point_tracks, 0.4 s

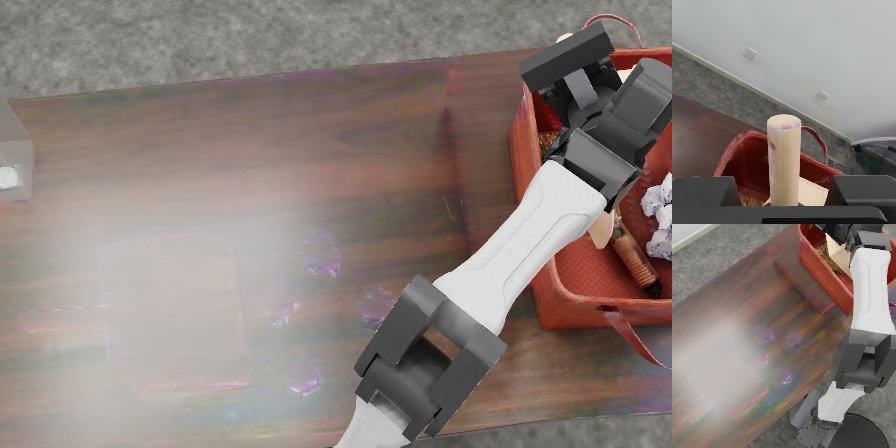R 309 -152 960, 5 -63 77, 83 -40 -38, 19. Camera 1050, 0 -39 -92
0: (615.8, 153.5, 0.867)
1: (577.9, 104.7, 0.968)
2: (609.3, 89.4, 0.953)

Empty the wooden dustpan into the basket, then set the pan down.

0: (633.9, 147.4, 0.858)
1: (599.1, 84.4, 0.945)
2: (615.8, 77.2, 0.937)
